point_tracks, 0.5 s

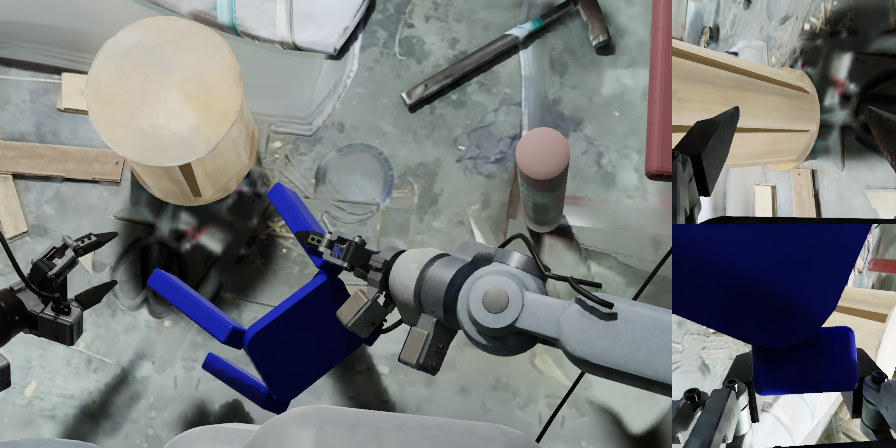R -29 22 1229, -68 -23 69, -60 -35 -71, 40. L -287 46 1290, 66 -38 65, -14 79 60, 79. Camera 1441, 0 -19 -98
0: (382.6, 267.8, 1.146)
1: (327.4, 250.3, 1.250)
2: (297.0, 233.7, 1.207)
10: (32.9, 299.2, 1.212)
11: (112.8, 288.7, 1.320)
12: (113.2, 229.3, 1.260)

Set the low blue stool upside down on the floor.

0: (398.2, 284.1, 1.141)
1: (315.0, 247.4, 1.201)
2: (307.4, 246.3, 1.183)
10: (44.3, 320.6, 1.184)
11: (124.7, 324.6, 1.288)
12: (134.5, 266.2, 1.245)
